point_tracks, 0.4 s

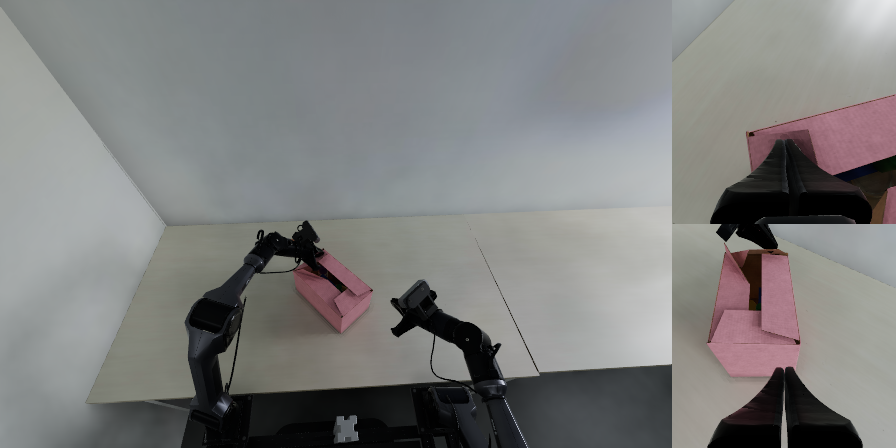R 171 226 764, -53 -8 84, 75 -50 42, 0. L -58 103 952, 60 21 77, 49 67 -56, 0. Camera 987, 2 -64 -77
0: (430.7, 319.2, 0.663)
1: (393.5, 305.3, 0.760)
2: (398.1, 300.9, 0.768)
10: (295.6, 248.3, 0.859)
11: (321.0, 255.0, 0.946)
12: (318.4, 250.9, 0.957)

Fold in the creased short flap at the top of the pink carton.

0: (430.7, 319.4, 0.662)
1: (393.5, 305.5, 0.759)
2: (398.1, 301.1, 0.768)
10: (299.7, 251.3, 0.862)
11: (322.9, 259.3, 0.953)
12: (320.4, 255.2, 0.964)
